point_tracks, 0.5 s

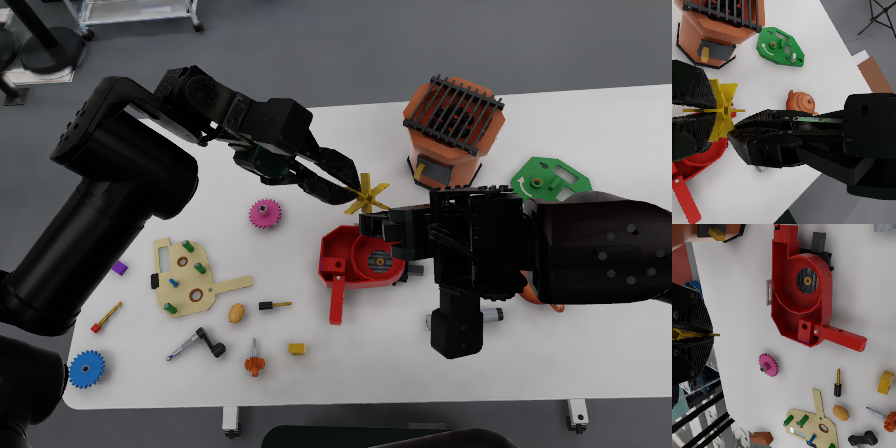R 50 -6 690, -38 -9 92, -92 11 -37, 3. L 21 -46 682, 71 36 61, -40 91 -8, 3. Camera 854, -9 -42 -90
0: (418.4, 228.2, 0.579)
1: (379.8, 218.9, 0.694)
2: (365.0, 220.7, 0.686)
10: (283.2, 150.5, 0.609)
11: (348.3, 197.8, 0.681)
12: (355.0, 182.4, 0.682)

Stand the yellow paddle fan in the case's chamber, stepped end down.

0: (418.5, 227.4, 0.579)
1: (379.0, 218.4, 0.694)
2: (366.0, 220.0, 0.686)
10: (283.1, 150.6, 0.609)
11: (346.0, 202.8, 0.680)
12: (357.0, 177.4, 0.683)
